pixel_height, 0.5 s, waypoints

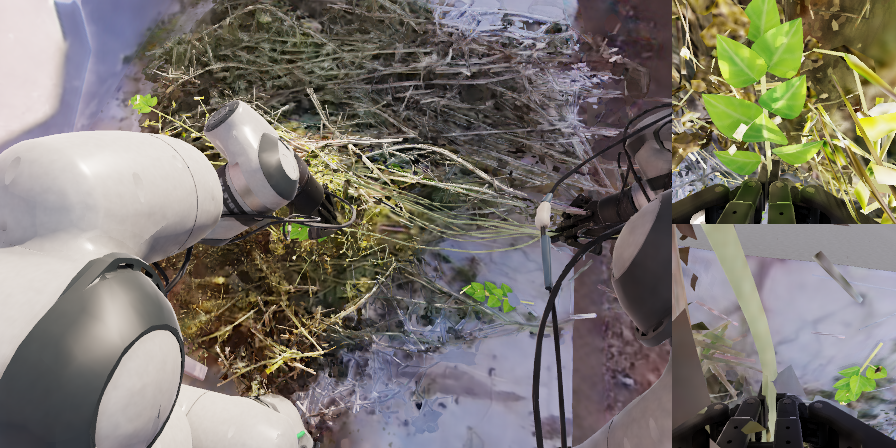R 379 824 362, -57 82 6, -10 0 -100, 10. L -79 756 370, 39 91 -11, 8 8 99, 5. Camera 915, -10 89 45, 99 11 0

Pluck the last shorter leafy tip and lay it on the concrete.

R555236091500500500490 L317222191500500501501
